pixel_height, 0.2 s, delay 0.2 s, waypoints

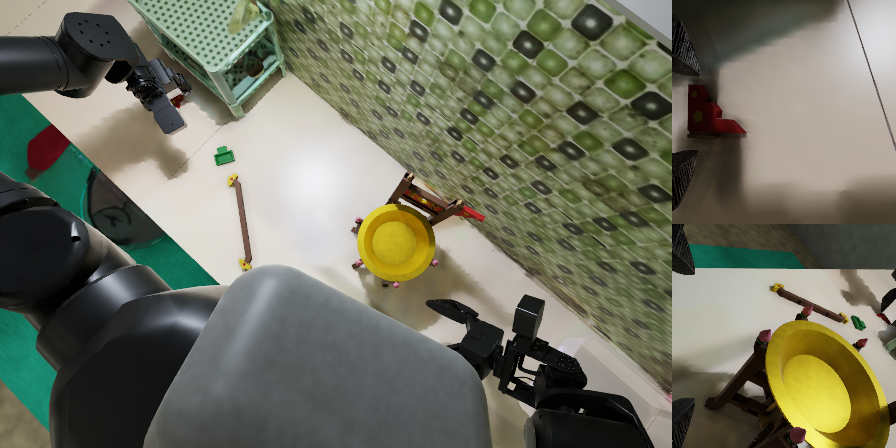R 143 703 -65, -73 57 37, 68 58 45, 92. L -412 838 450, -13 97 22, -86 0 -51, 59. Camera 851, 0 99 15, 100 0 0

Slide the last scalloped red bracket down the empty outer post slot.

R410314148501500499500 L173099013500500500460
